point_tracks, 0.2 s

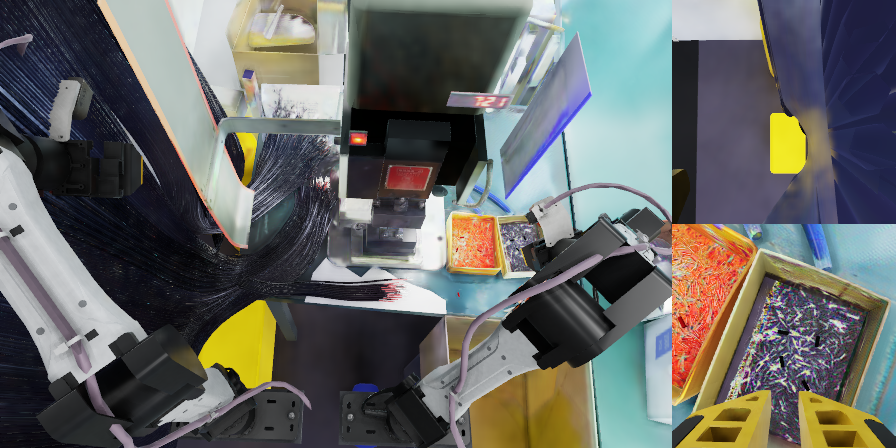R 376 47 894, -18 -6 98, 91 -38 15, 13. L -312 -71 595, 2 -7 100, 100 4 -2, 94. Camera 898, 0 -41 -91
0: (578.0, 257.3, 0.777)
1: (527.1, 252.4, 0.892)
2: (542.0, 245.6, 0.897)
10: (23.5, 162.2, 0.475)
11: (133.2, 169.5, 0.594)
12: (43.8, 165.6, 0.596)

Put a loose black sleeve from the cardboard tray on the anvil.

0: (572.4, 256.6, 0.788)
1: (522.5, 252.2, 0.903)
2: (537.1, 245.6, 0.908)
10: (23.4, 162.2, 0.475)
11: (133.2, 169.4, 0.594)
12: (43.8, 165.4, 0.596)
